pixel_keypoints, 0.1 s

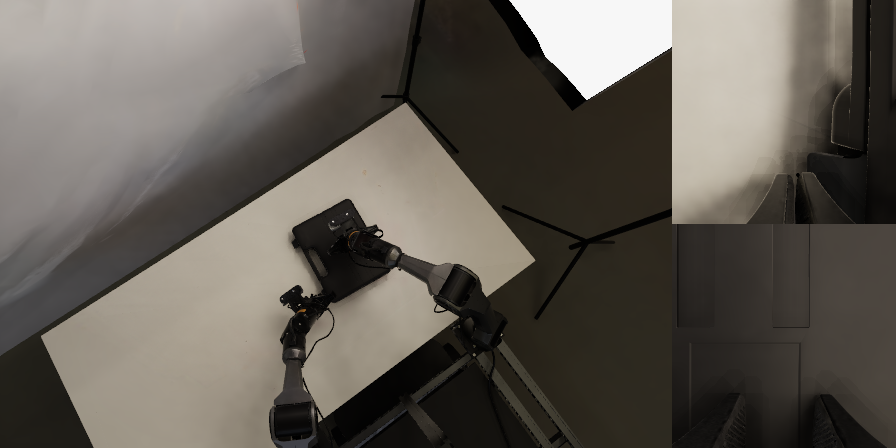R 37 42 1301, -17 -5 98, 88 -46 13, 25. L -52 229 1304, 25 -25 94, 76 -55 -35, 0. Camera 1342, 0 -24 -97

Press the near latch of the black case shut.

R520526508507526508519517508 L476633505489606504484610504
